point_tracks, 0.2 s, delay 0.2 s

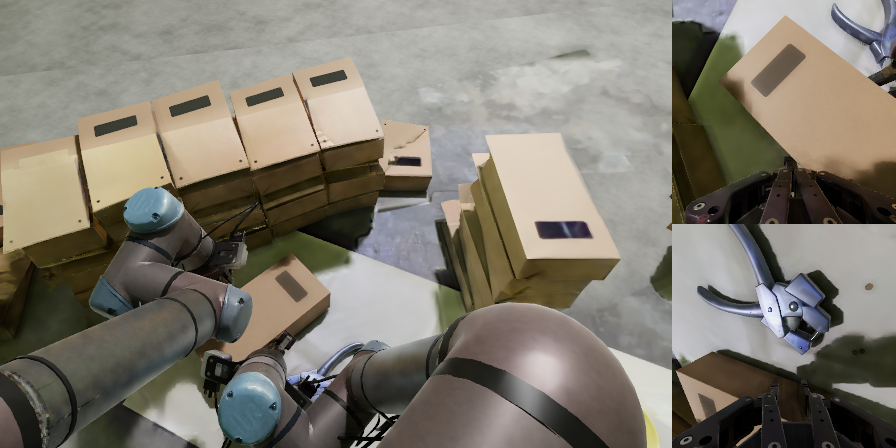R -127 251 846, -7 7 100, -64 76 -10, 30. L -216 137 909, 19 52 84, -7 86 -51, 1. Camera 871, 0 -58 -81
0: (263.8, 371.5, 0.726)
1: (278.1, 344.7, 0.848)
2: (261.2, 365.3, 0.843)
10: (205.9, 265.1, 0.809)
11: (230.2, 295.5, 0.904)
12: (232.1, 286.1, 0.914)

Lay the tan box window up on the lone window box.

0: (263.1, 367.0, 0.706)
1: (277.8, 340.0, 0.828)
2: (260.3, 361.1, 0.823)
10: (203.7, 258.4, 0.789)
11: (228.8, 290.0, 0.884)
12: (230.8, 280.6, 0.894)
